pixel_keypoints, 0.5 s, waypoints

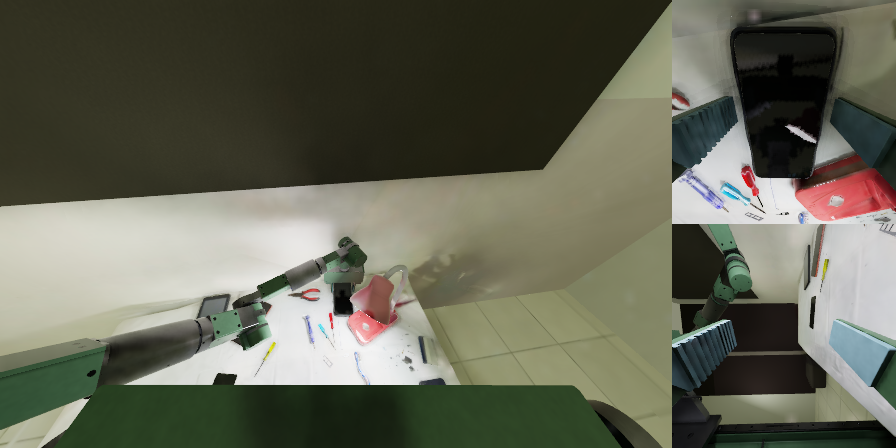R 57 443 440, -98 -12 15, 1 76 65, 86. L 29 280 818, -1 75 66, 100 0 1, 86. Base. Camera 777, 0 -75 -66

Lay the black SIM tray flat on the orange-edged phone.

R577804500526778500523785500 L502573466514598469489598471 B500500499
